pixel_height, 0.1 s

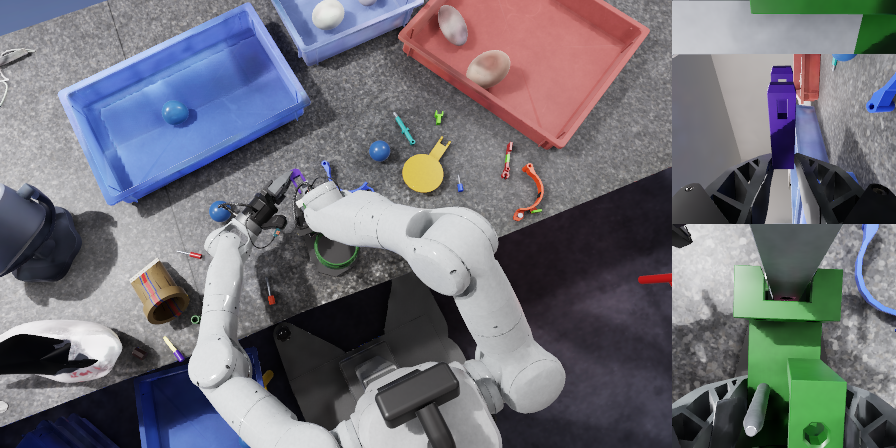R -29 1122 279, -7 99 13, 87 0 50, 44. L -121 1099 413, 60 1 80, -1 100 0, 14. Camera 1257, 0 97 24, 100 0 0

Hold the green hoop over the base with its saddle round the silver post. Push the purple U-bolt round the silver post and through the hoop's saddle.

R323225134500500500456 L290175157500500500486
